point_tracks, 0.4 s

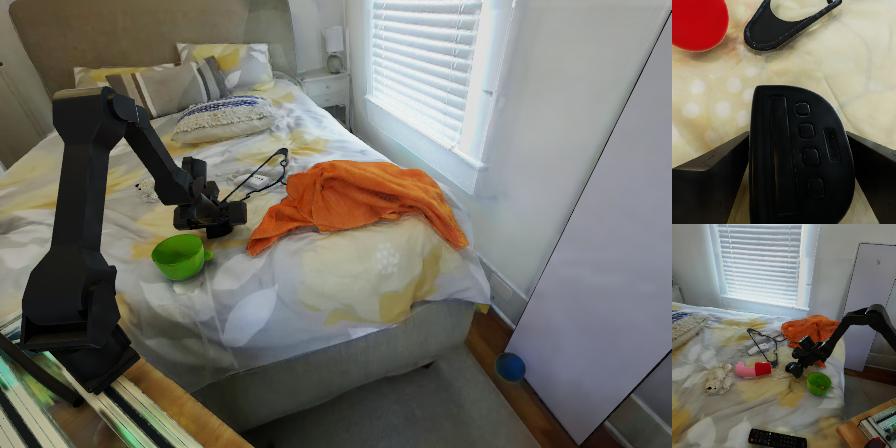R -327 -2 929, 4 28 96, 100 -9 -2, 67. Camera 535, -8 -81 -58
0: (202.7, 209.9, 0.814)
1: (205.9, 224.9, 0.930)
2: (236.2, 222.0, 0.929)

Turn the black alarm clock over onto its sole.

0: (202.8, 210.2, 0.813)
1: (202.7, 225.6, 0.929)
2: (239.6, 222.2, 0.927)
